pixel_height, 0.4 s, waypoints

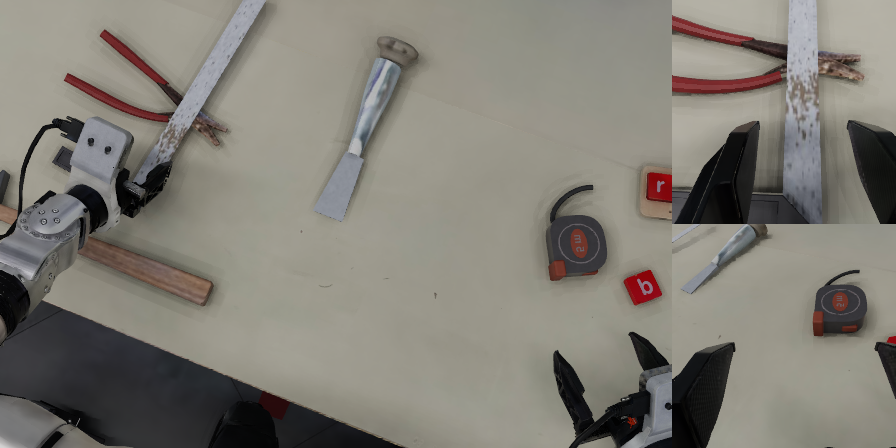R 262 835 97, -30 37 88, 95 17 25, 82. L -217 897 324, 40 59 70, 88 -3 -47, 50. Camera 941, 0 96 26, 100 0 0

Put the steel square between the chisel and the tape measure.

R599352106500500500501 L160153013501501502499
